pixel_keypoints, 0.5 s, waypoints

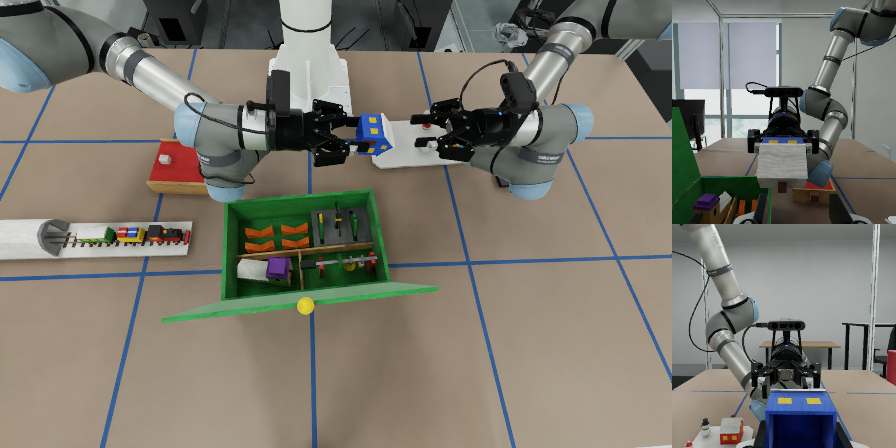R 51 -169 559, 99 1 15, 5 91 -41, 56. L 160 -183 580, -100 5 -2, -5 -91 41, 54. Camera 707, 5 -42 -91

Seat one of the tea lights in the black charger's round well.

R421373325479405441479429468 L646326557587344648593382657
